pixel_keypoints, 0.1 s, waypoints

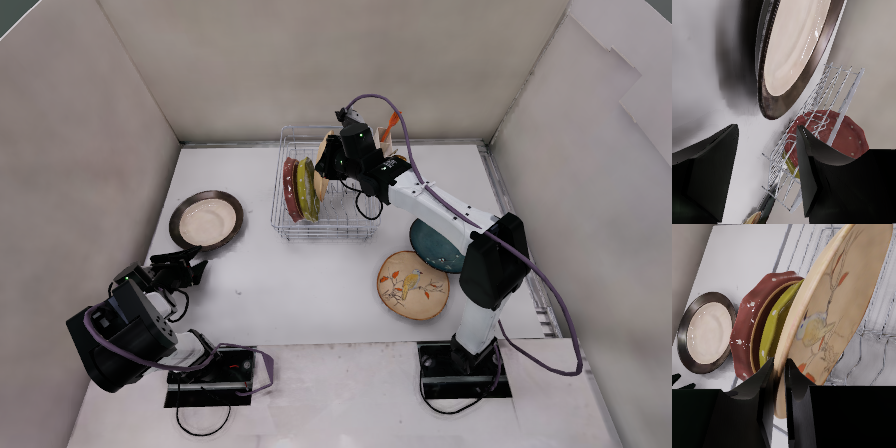R -39 -148 799, -54 -38 75, 83 -6 56, 8. L -385 90 874, 2 -49 87, -8 -87 -48, 47. Camera 852, 0 -52 -86

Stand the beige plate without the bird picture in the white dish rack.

R510442526482428533489428526 L343590500360533500367563500
